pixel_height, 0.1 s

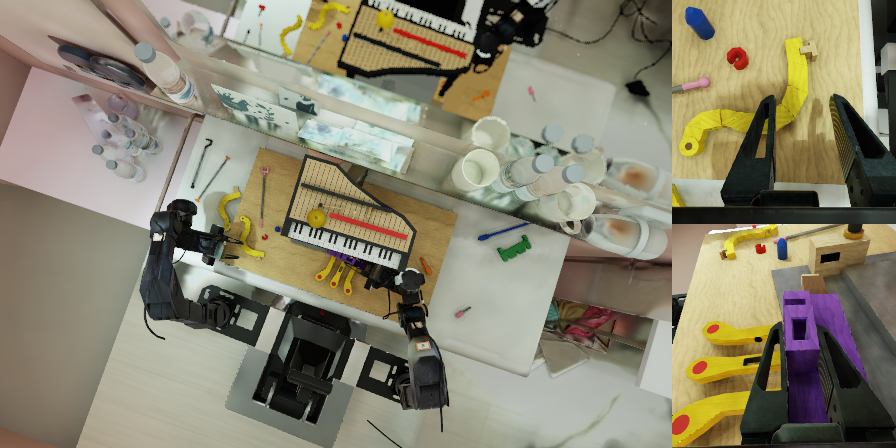R 45 1153 -33, -89 19 42, 43 4 90, 18. L -277 1172 -3, 74 64 -20, -30 5 -95, 33. Camera 1296, 0 100 6, 100 0 0

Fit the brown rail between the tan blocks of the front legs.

R352258153504501501487 L236250124500500500501
